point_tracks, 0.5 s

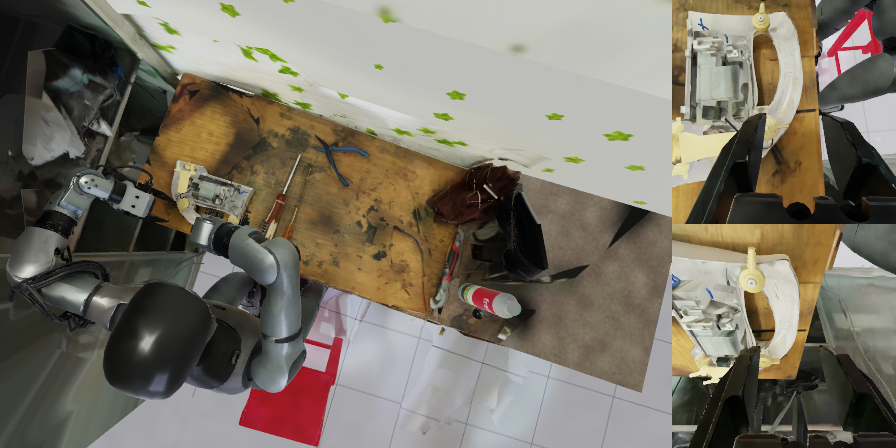R -294 8 832, -31 -3 95, -30 95 -7, 43. L -397 -30 838, 59 32 74, -39 92 -9, 40. Camera 940, 0 -7 -100
0: (208.9, 229.8, 0.717)
1: (214.9, 214.8, 0.834)
2: (206.3, 240.4, 0.829)
10: (114.2, 191.4, 0.749)
11: (162.2, 222.9, 0.835)
12: (173.2, 199.5, 0.841)

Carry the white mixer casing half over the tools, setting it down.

0: (208.2, 230.5, 0.715)
1: (214.1, 215.2, 0.831)
2: (205.3, 241.2, 0.827)
10: (113.0, 190.5, 0.746)
11: (161.3, 221.9, 0.834)
12: (172.2, 198.2, 0.839)
